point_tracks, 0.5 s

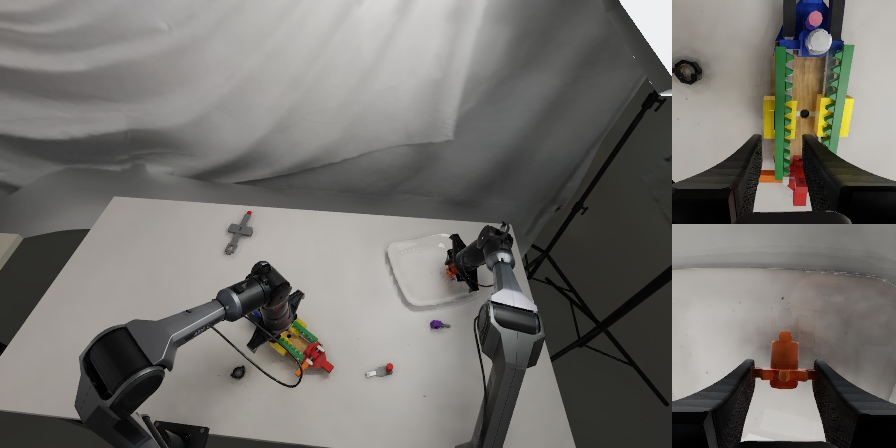R 339 135 1030, -16 44 89, 20 89 -41, 43. L -134 253 835, -6 62 78, 60 -61 53, 31. Camera 919, 3 -64 -77
0: (473.3, 255.9, 0.923)
1: (449.2, 260.5, 1.043)
2: (456.4, 281.1, 1.017)
10: (275.0, 309.5, 0.741)
11: (286.2, 323.4, 0.848)
12: (271.6, 339.9, 0.822)

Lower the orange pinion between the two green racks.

0: (445.8, 247.6, 0.905)
1: (423.2, 255.2, 1.021)
2: (430.2, 272.0, 1.001)
10: (274.9, 309.4, 0.741)
11: (286.1, 323.4, 0.848)
12: (271.5, 339.9, 0.822)
